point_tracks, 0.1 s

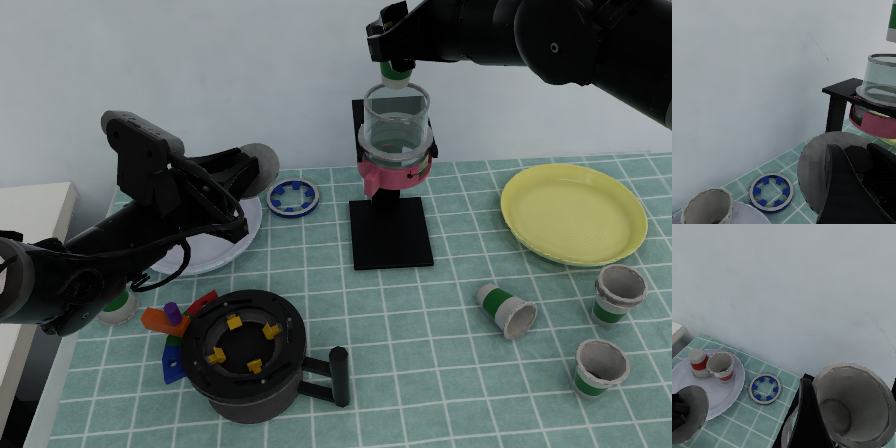R 63 -188 540, -44 -26 86, 86 -39 32, 51. L -101 -62 597, 62 -54 57, 78 42 -46, 19. Camera 586, -4 -68 -73
0: (485.9, 21.0, 0.436)
1: (370.8, 37.1, 0.528)
2: (432.4, 16.3, 0.551)
10: (147.6, 226.4, 0.529)
11: (253.5, 171.8, 0.588)
12: (227.5, 158.0, 0.606)

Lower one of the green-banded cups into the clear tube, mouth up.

0: (486.3, 23.5, 0.438)
1: (376.2, 37.4, 0.531)
2: (428.6, 19.5, 0.550)
10: (147.6, 226.4, 0.529)
11: (248.9, 169.3, 0.591)
12: (231.9, 160.3, 0.603)
